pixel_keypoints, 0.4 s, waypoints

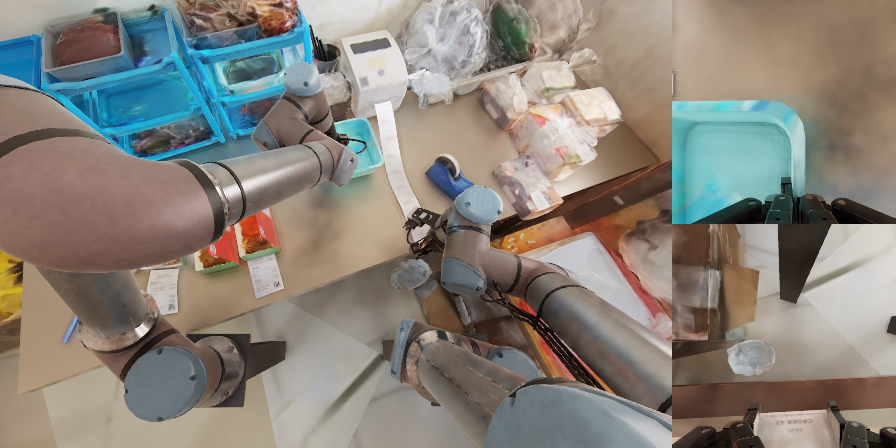R 257 79 792, -3 37 93, -96 26 -13, 56. L -12 -197 847, 19 31 93, -94 32 8, 4. Camera 777, 2 -37 -93

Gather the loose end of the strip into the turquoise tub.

R637440222618477264604483269 L487369500493405500499403500
